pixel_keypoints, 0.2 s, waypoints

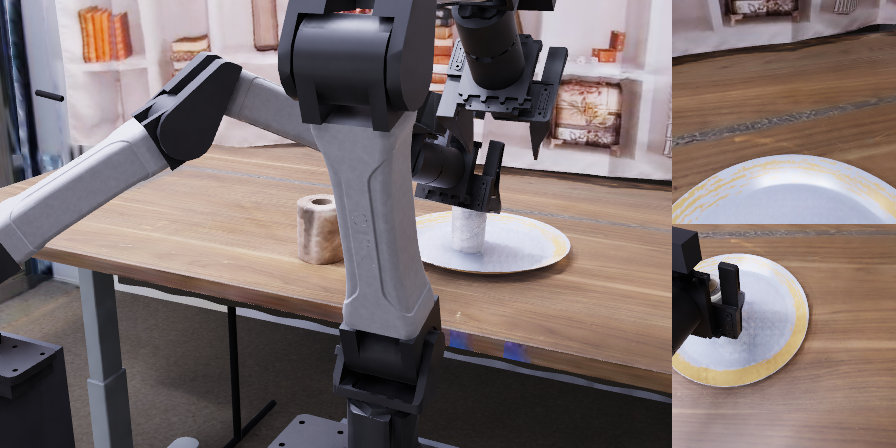R 188 -87 957, 32 44 84, 90 13 -42, 74. L 205 -30 1252, 64 7 77, 74 21 -64, 74. Camera 460, 0 -94 -33

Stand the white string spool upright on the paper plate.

R646294500625380500706392500 L578474485649500487599479485
